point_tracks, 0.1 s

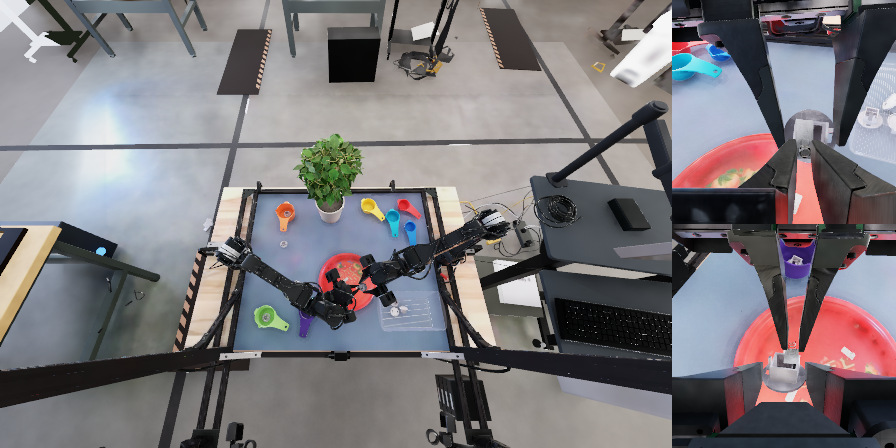R 101 235 874, -59 53 61, -44 -84 31, 32. L 74 237 862, 80 -16 57, 37 89 -27, 8. Camera 1035, 0 -43 -90
0: (386.4, 274.3, 0.800)
1: (366.6, 293.6, 0.866)
2: (359.9, 280.7, 0.882)
10: (329.4, 300.0, 0.793)
11: (357.7, 292.2, 0.859)
12: (354.7, 285.0, 0.866)

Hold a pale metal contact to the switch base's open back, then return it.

0: (387.3, 275.2, 0.800)
1: (365.9, 290.4, 0.872)
2: (363.3, 285.5, 0.878)
10: (326.5, 299.0, 0.796)
11: (354.0, 291.4, 0.865)
12: (352.0, 286.2, 0.871)
